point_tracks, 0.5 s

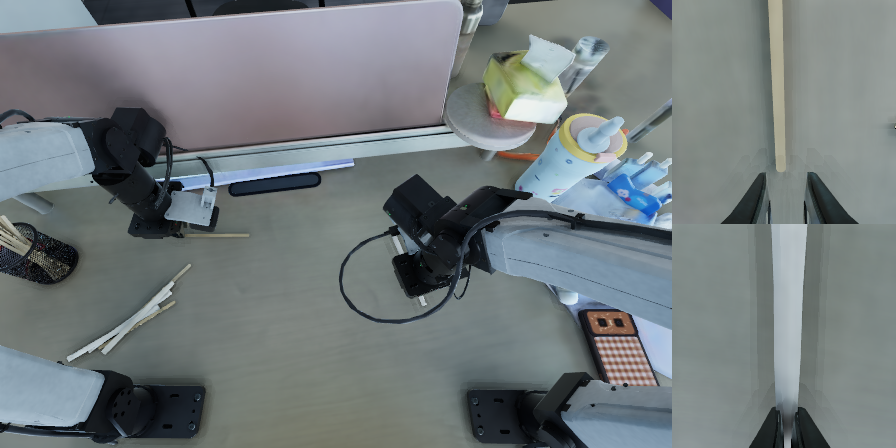R 144 102 531, -2 42 91, 95 -29 15, 7. L -303 9 572, 0 45 89, 0 89 -45, 19. Camera 554, -1 -44 -90
0: (437.8, 260.0, 0.422)
1: (408.7, 282.7, 0.529)
2: (422.3, 277.9, 0.534)
10: (144.4, 196.0, 0.465)
11: (177.6, 238.1, 0.563)
12: (182.4, 220.0, 0.581)

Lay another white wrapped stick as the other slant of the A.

0: (439.1, 260.0, 0.422)
1: (409.5, 287.1, 0.526)
2: (429.0, 279.0, 0.532)
10: (112.3, 206.9, 0.422)
11: (156.3, 250.3, 0.520)
12: (158.9, 230.0, 0.538)
